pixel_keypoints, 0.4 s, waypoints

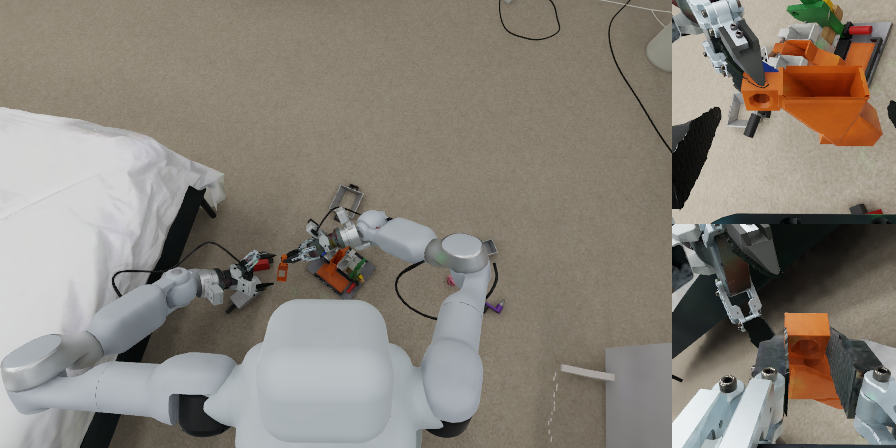R -160 110 1255, -93 36 3, -11 -36 93, 24. L -189 140 1247, 79 -10 61, -15 92 35, 99. Camera 1495, 0 -34 -94

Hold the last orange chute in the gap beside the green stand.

R485532501449556505449549496 L395581487430596489434542486
